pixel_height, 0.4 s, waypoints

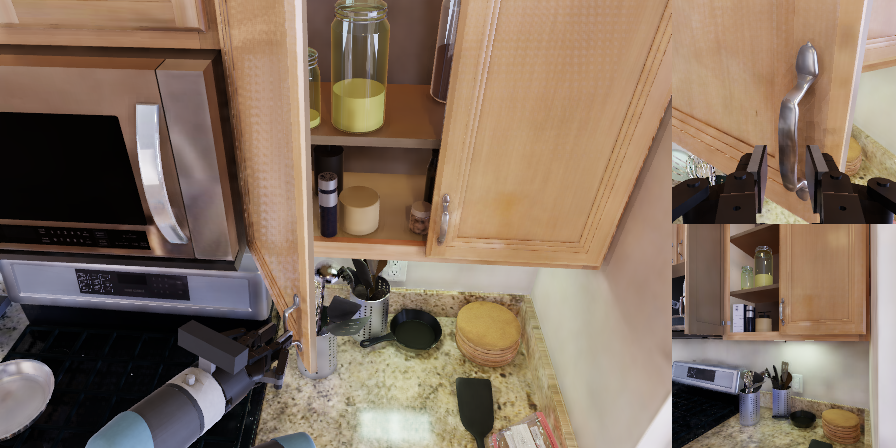R -92 610 521, 49 28 83, 86 0 -51, 24. Camera 1214, 0 60 80, 100 0 0

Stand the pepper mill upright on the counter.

R282351615490497506501
